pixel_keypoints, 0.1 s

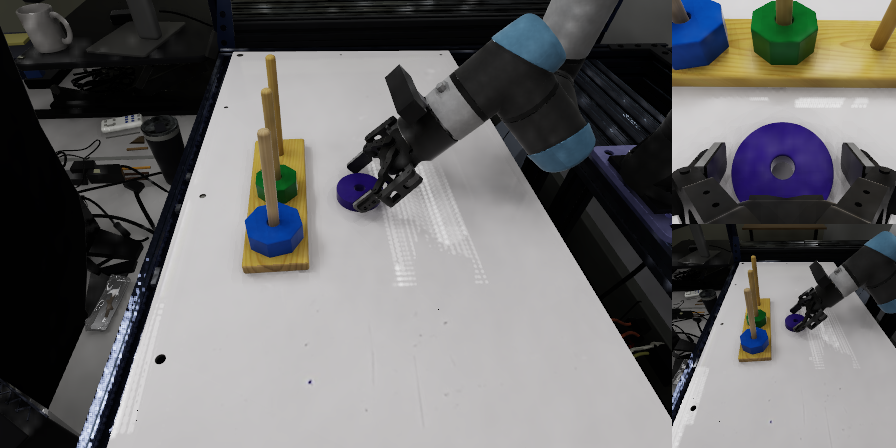R 32 -58 595, -70 53 48, -8 -72 69, 83. Camera 411, 0 -69 -72

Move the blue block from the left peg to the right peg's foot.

R590331438527450439519381451
